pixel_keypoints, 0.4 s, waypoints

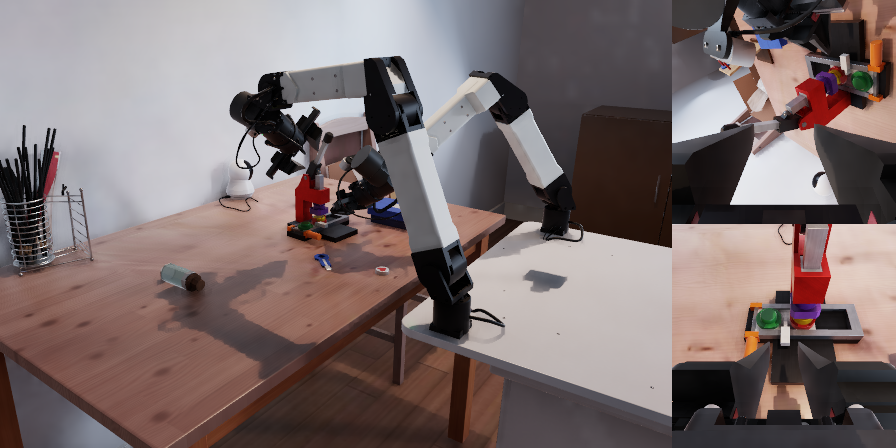R 5 -34 1380, -64 35 68, 65 -24 72, 26. L -59 -144 1249, 36 27 89, -60 80 0, 44. Camera 502, 1 -94 -33

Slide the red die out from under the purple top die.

R527464519488497515501489519 L449367500463420500483381500
